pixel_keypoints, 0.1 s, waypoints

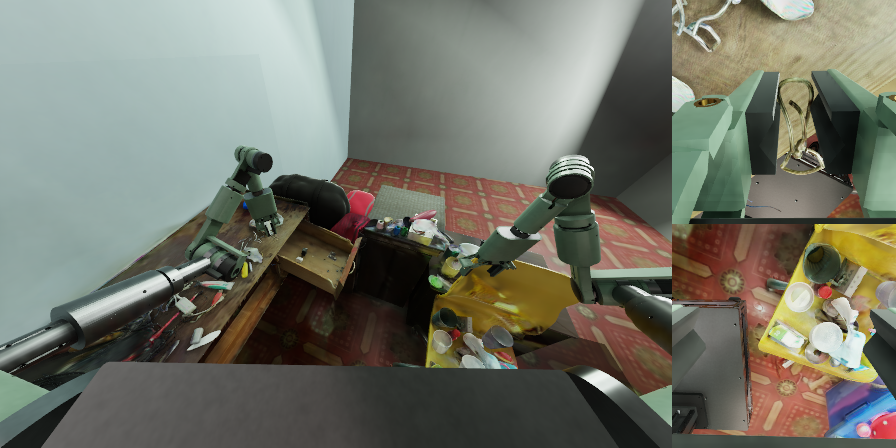R 446 158 597, -1 70 71, 100 2 0, 75. L -277 32 798, 0 73 68, 85 -36 38, 16. Base. Camera 630, 0 -73 -69

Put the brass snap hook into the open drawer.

R663540500624574500654574500 L427473484437506483432509489 B500500500
